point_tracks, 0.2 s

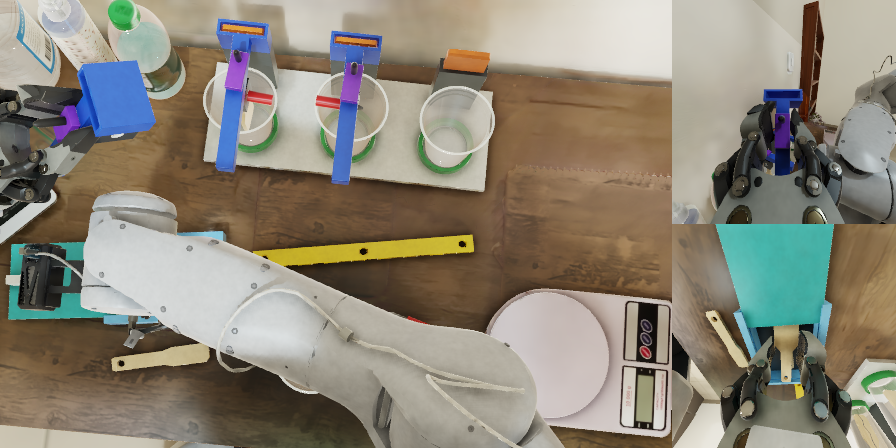R -220 61 982, -17 14 98, 4 -99 15, 31. L -201 -84 670, 88 -36 -32, 33 93 -15, 19. Camera 1007, 0 -16 -99
0: (140.8, 267.1, 0.865)
1: (144.7, 298.4, 0.978)
2: (148.0, 254.8, 0.986)
10: (-30.8, 175.0, 0.708)
11: (88.7, 140.0, 0.667)
12: (74.5, 94.5, 0.673)

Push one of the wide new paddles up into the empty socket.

0: (146.3, 266.0, 0.859)
1: (151.6, 292.9, 0.974)
2: (154.0, 258.4, 0.980)
10: (-30.9, 175.0, 0.708)
11: (85.0, 128.6, 0.669)
12: (77.8, 105.5, 0.672)
